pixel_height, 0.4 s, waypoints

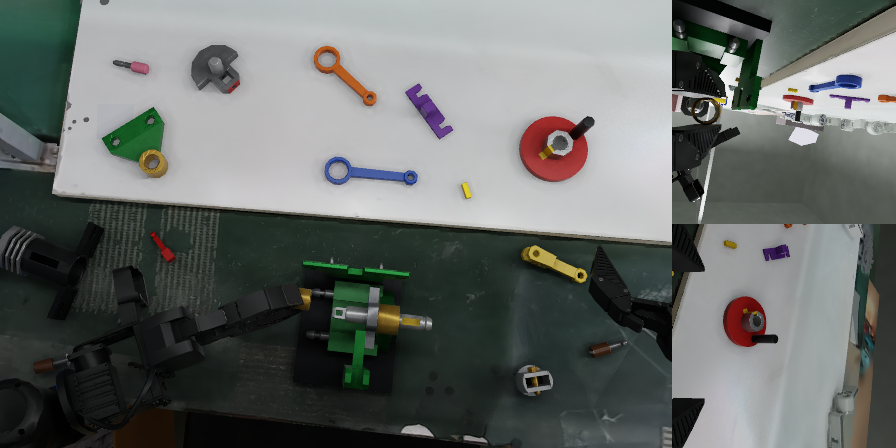R 358 777 133, -16 60 78, 98 0 20, 108. L -55 808 58, 94 7 34, 2 -98 17, 26. Camera 893, 0 98 19, 100 0 0

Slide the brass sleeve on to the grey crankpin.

L301308082493496500474
